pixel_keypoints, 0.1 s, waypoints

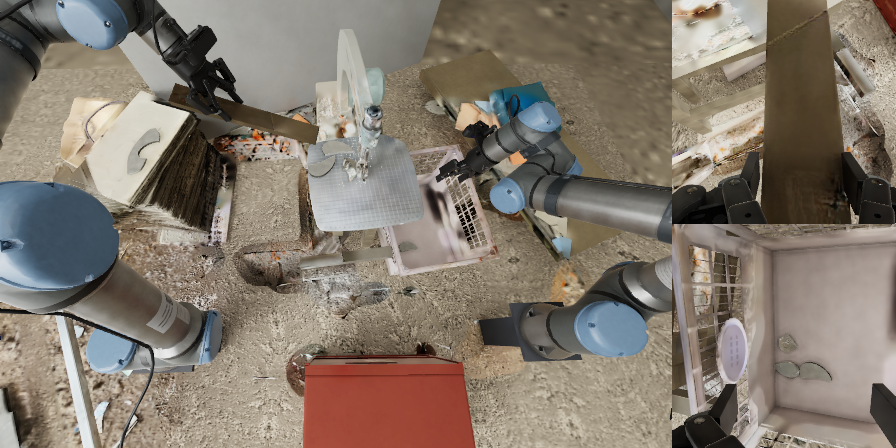R 364 -143 884, -35 32 88, 92 -4 38, 87. L -265 -295 699, 48 49 73, -35 87 -36, 56. Camera 1143, 1 -38 -92

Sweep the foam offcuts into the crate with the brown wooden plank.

R640406499599434502622435497 L362277522398345529404330508
